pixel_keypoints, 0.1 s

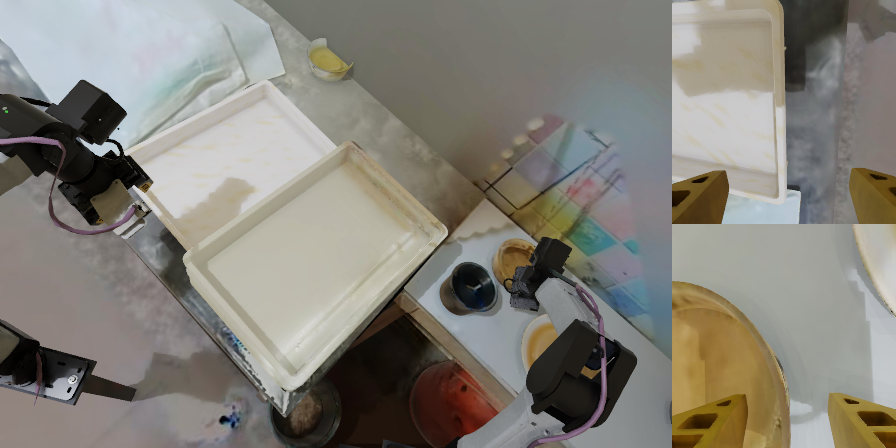R 477 170 1008, 33 27 91, -21 96 -21, 42. L -369 -43 698, 1 30 95, -72 66 -20, 62. Camera 884, 22 -44 -87

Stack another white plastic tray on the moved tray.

R694592485690582487688623484 L250423496270491496311441499
